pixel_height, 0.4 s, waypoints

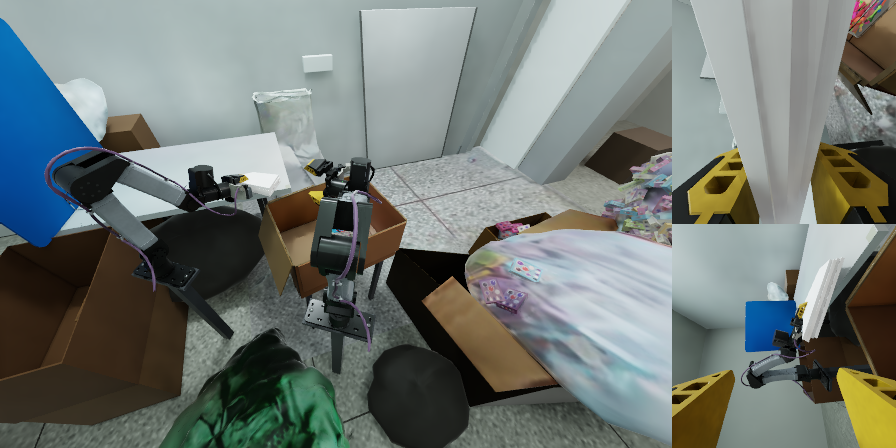R -80 464 616, -88 9 46, 8 100 -4, 93. L -361 594 763, 58 32 75, 2 91 -41, 36. Camera 715, 0 74 68, 100 -1 0

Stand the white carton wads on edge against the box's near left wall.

R311181252500500500501 L257173210520557479485
